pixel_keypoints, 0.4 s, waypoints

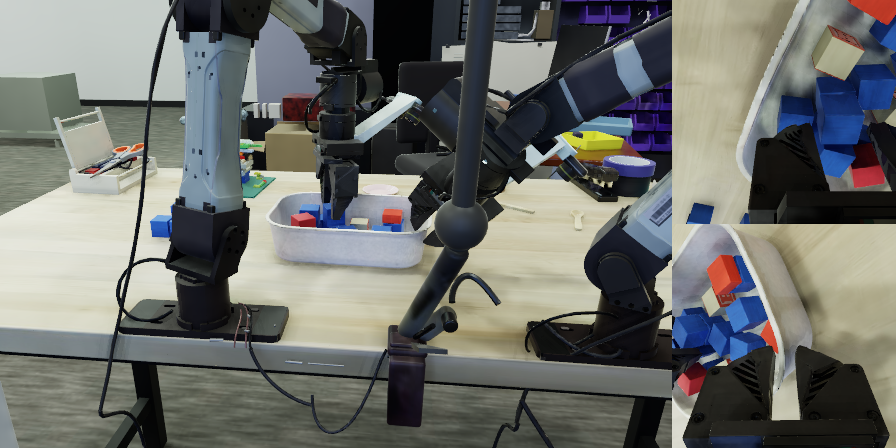R 132 13 786, -25 44 86, 61 76 -21, 17. L -2 -32 878, -3 94 35, 26 34 -90, 46. Camera 349, 0 -93 -36

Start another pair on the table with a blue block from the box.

R624456499581501499594526500 L501371501505486505496469500
